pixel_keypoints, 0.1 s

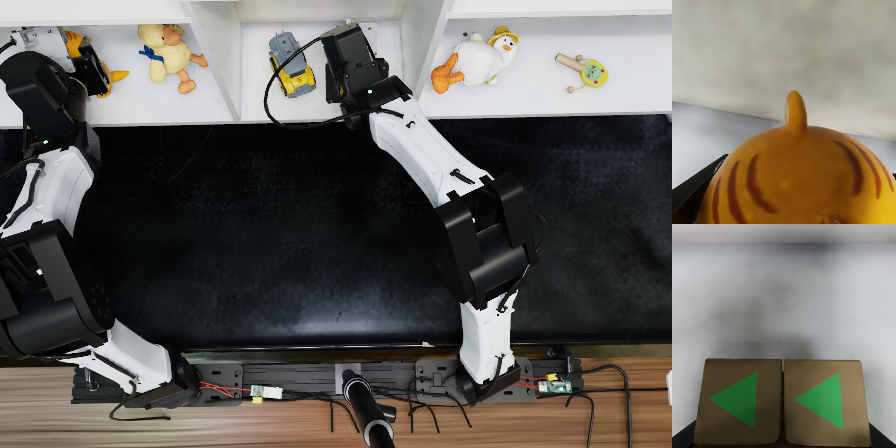R 32 -272 861, -2 -50 87, 100 -1 1, 49. L -434 -286 780, -26 -81 52, 96 -24 11, 59. Camera 880, 1 -25 -97

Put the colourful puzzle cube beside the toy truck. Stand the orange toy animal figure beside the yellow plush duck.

R522298501504274501531274500 L232312500255231499213243501
